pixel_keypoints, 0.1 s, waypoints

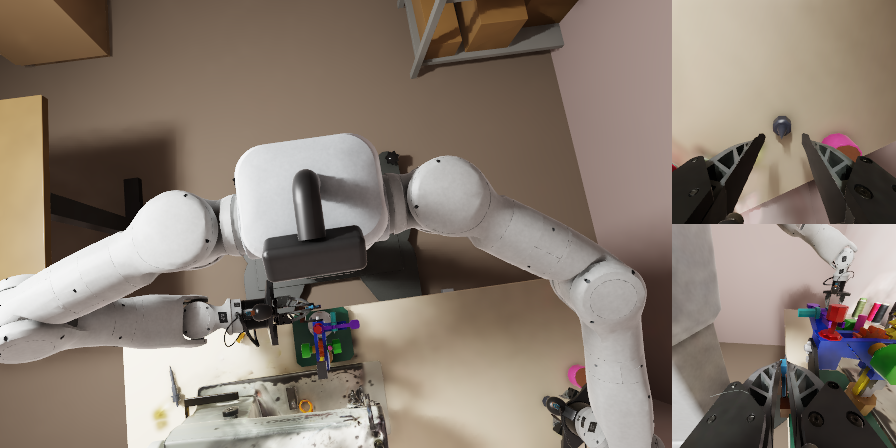R -58 199 925, 96 -6 28, 13 96 -23, 7. L 539 445 935, 11 23 97, 46 -88 16, 52. Camera 1047, 0 -16 -99

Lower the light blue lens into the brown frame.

R426634507475618506477630507 L745792500726752500715794500
